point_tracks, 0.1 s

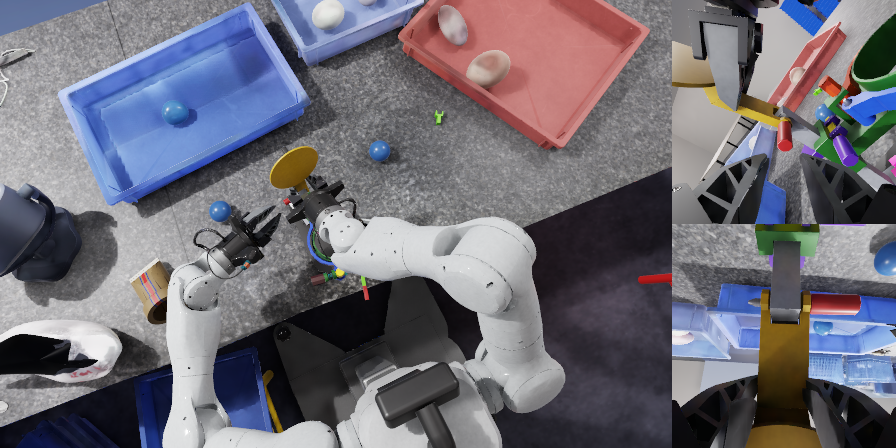R -91 -104 1035, -49 -57 65, -82 55 -14, 34. L -153 -28 1075, 68 -66 33, 33 67 67, 23. Camera 1257, 0 -24 -97
0: (321.8, 208.2, 0.956)
1: (307.3, 174.3, 1.038)
2: (288.3, 186.5, 1.031)
10: (237.4, 245.5, 1.036)
11: (277.5, 218.5, 1.090)
12: (270.2, 206.6, 1.061)

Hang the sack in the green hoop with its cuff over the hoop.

0: (320.0, 206.3, 0.953)
1: (300.4, 177.7, 1.037)
2: (293.4, 182.2, 1.034)
10: (237.0, 246.1, 1.036)
11: (277.2, 219.2, 1.089)
12: (269.7, 207.1, 1.060)
